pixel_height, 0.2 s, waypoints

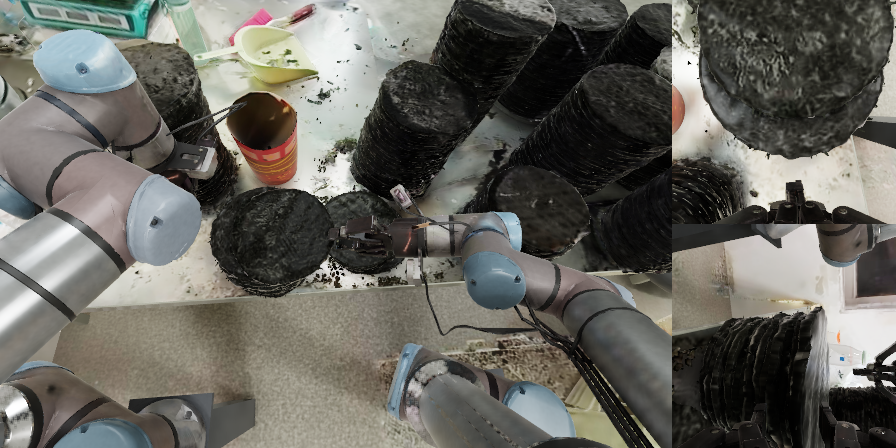R 27 599 259, -93 34 11, -34 -94 4, 46. L -248 541 292, 0 100 0, -14 0 -99, 0. Camera 749, 4 90 44, 100 -4 0

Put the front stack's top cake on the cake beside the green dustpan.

R328239148500500500501 L192208208500500500501
